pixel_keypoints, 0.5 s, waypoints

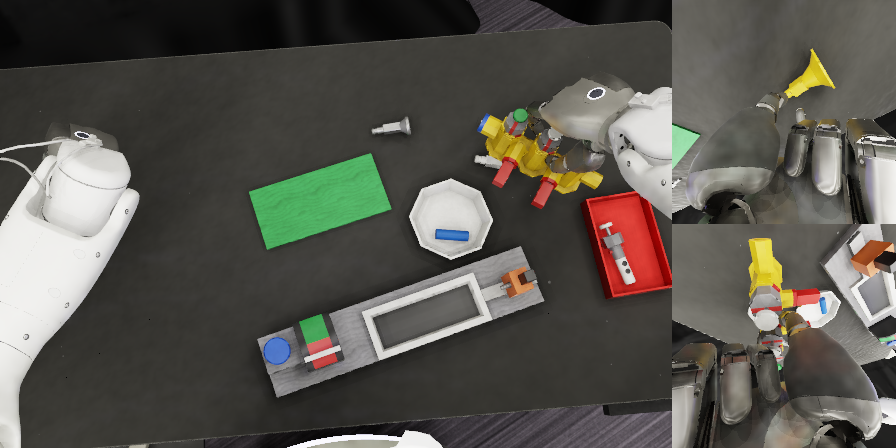R 290 -107 882, 0 25 97, 24 94 -25, 30, tips -50 -79 199, -47 -117 198, -28 -76 99, -8 -78 92, 10 -84 81. L -349 -66 944, -35 35 87, -33 -92 23, 27, tips -44 81 199, -41 116 198, -19 77 101, 2 79 94, 19 86 84. Camera 956, 0 -25 -97

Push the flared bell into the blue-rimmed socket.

R742327500708373496713393504t500500500i500500500 L259398530256426529262472528t500501500i500499500
